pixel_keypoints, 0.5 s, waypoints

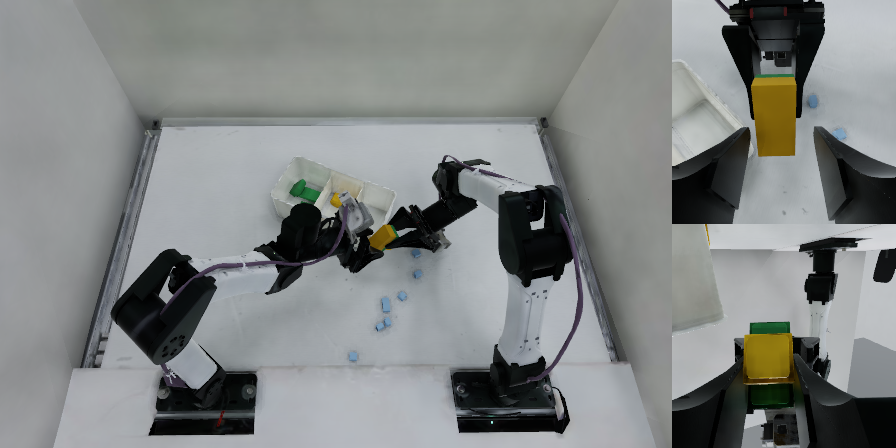R 115 33 964, -80 53 27, 36 79 -49, 31. L 79 37 939, 91 -17 37, 35 78 -51, 54. Camera 969, 0 -52 -86

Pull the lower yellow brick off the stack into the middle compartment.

R599478498550517491554528507 L490538498550540492534495494
